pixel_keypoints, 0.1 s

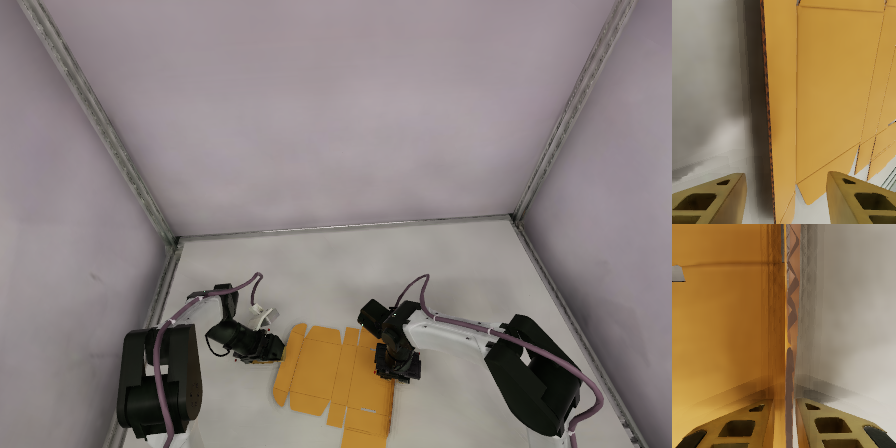R 140 368 839, 2 74 67, 98 13 -18, 9. L -146 325 850, 66 59 47, 73 -33 -60, 37. Camera 884, -3 -68 -73

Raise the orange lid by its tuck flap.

R562694511553730508562732510 L403679515449711508436713504
